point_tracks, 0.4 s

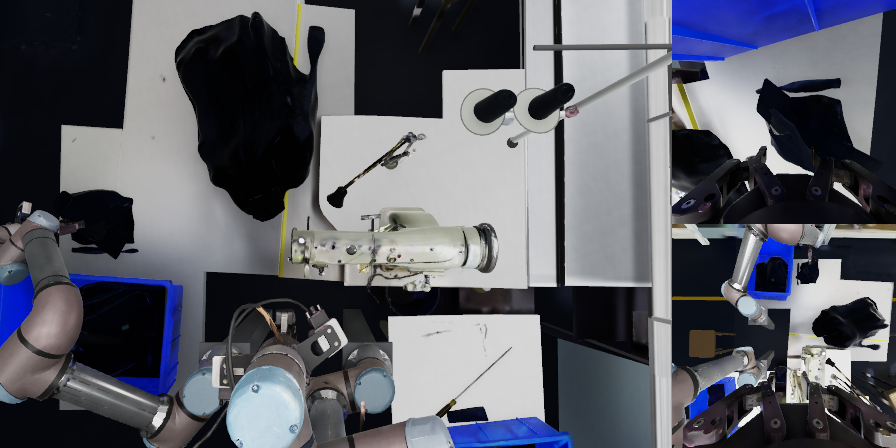R -81 205 733, -3 4 100, 1 -100 5, 44. L -893 -4 1460, 45 -22 87, -89 -12 43, 73. Camera 1485, 2 -4 -100
0: (281.8, 362.3, 0.614)
1: (288.4, 361.8, 0.732)
2: (289.0, 323.9, 0.735)
10: (38.8, 230.8, 1.356)
11: (67.3, 221.1, 1.480)
12: (84.3, 224.3, 1.440)

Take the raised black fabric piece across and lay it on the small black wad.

0: (281.6, 362.3, 0.613)
1: (288.3, 361.8, 0.732)
2: (288.9, 324.0, 0.735)
10: (8.0, 237.2, 1.280)
11: (40.1, 226.3, 1.405)
12: (58.7, 230.1, 1.362)
